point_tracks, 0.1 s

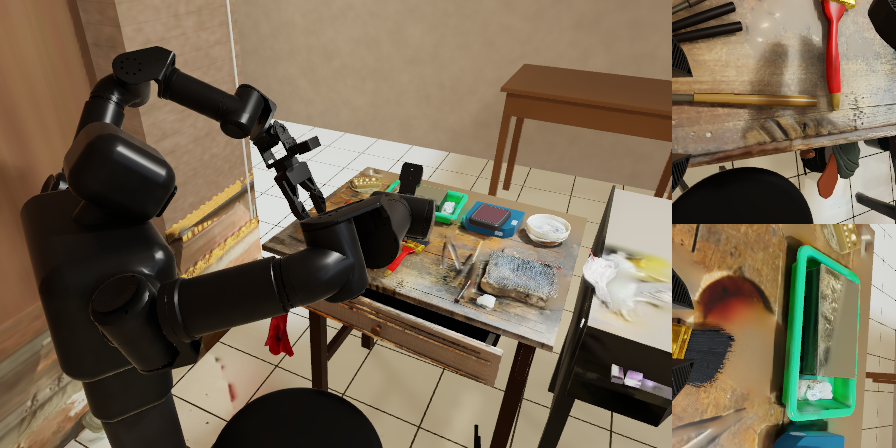R 189 2 1250, 22 9 97, 95 19 -23, 32. L -56 -21 1269, 47 87 15, -59 43 -69, 50. Camera 765, 0 -85 -53
0: (405.7, 220.3, 1.133)
1: (399.5, 222.7, 1.256)
2: (419.3, 226.6, 1.244)
10: (292.9, 175.6, 1.251)
11: (306.5, 221.8, 1.245)
12: (322.8, 210.7, 1.293)

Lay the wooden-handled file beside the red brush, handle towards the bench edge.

0: (405.2, 216.5, 1.147)
1: (393.6, 217.5, 1.269)
2: (413.6, 219.4, 1.264)
10: (292.9, 175.6, 1.251)
11: (306.4, 221.9, 1.245)
12: (323.0, 210.6, 1.293)
